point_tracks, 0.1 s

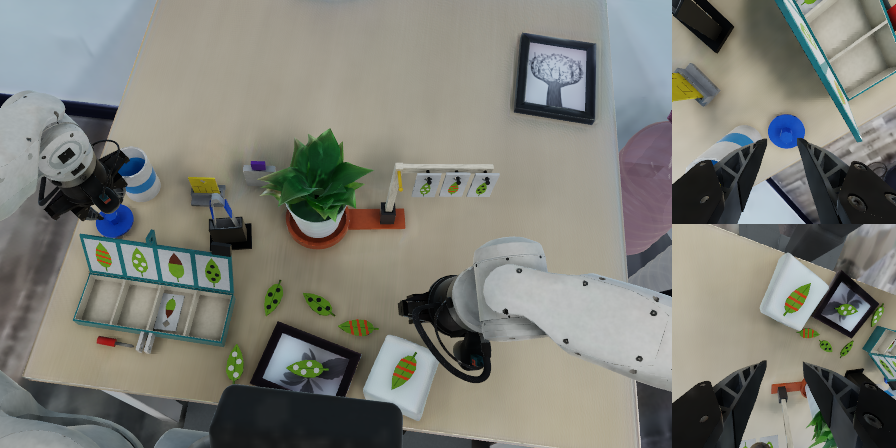R 139 123 862, -19 23 95, -98 2 -20, 43. L -396 -32 1017, -2 38 92, -69 66 -29, 37. Camera 988, 0 -43 -90
0: (462.9, 298.8, 0.747)
1: (450.9, 306.6, 0.868)
2: (409.9, 308.6, 0.855)
10: (80.6, 173.4, 0.906)
11: (93.9, 216.2, 1.009)
12: (120.2, 194.8, 1.025)

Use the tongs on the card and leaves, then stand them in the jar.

0: (475.0, 298.7, 0.743)
1: (461.5, 305.9, 0.864)
2: (421.0, 307.9, 0.852)
10: (82.8, 174.0, 0.892)
11: (95.8, 214.6, 0.997)
12: (123.7, 193.5, 1.012)
